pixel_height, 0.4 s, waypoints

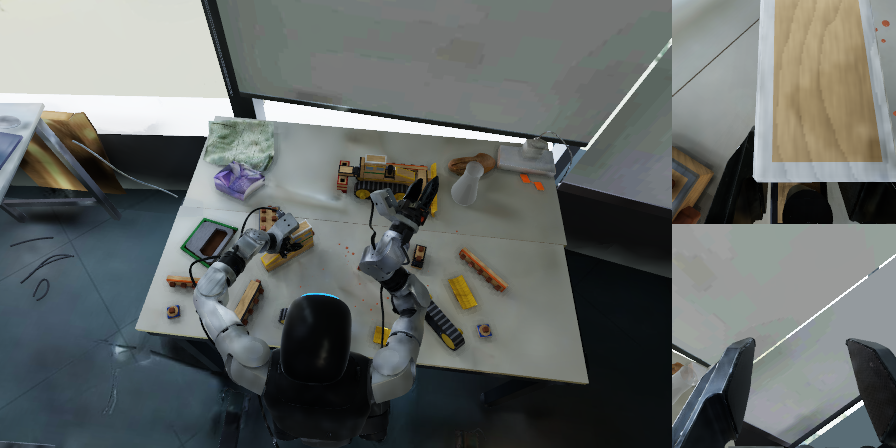R 196 702 518, 48 -31 82, 34 -80 -50, 53. L -111 1055 564, 60 70 39, 56 -2 -83, 31. Camera 1107, 0 86 51, 100 0 0

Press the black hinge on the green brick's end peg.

R437206294476500551501 L297241051500500500469
